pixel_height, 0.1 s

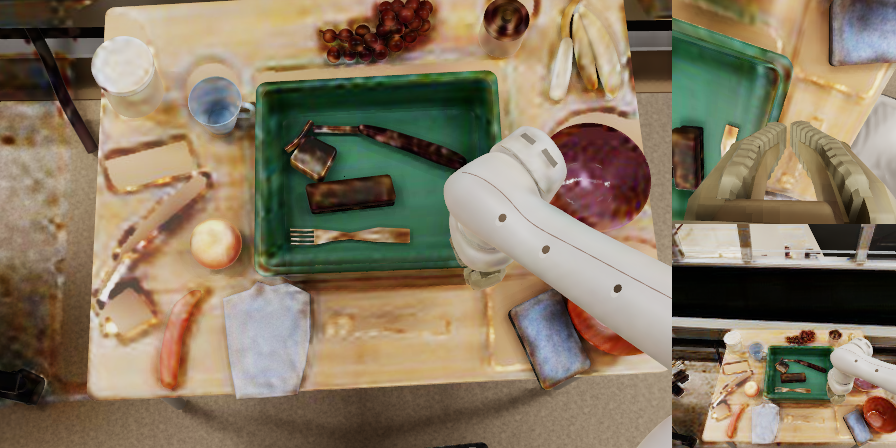R 175 1223 308, 0 100 0, 32 0 -95, 10. Camera 1323, 0 96 28, 100 0 0

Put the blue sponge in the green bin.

R482269102500499500501
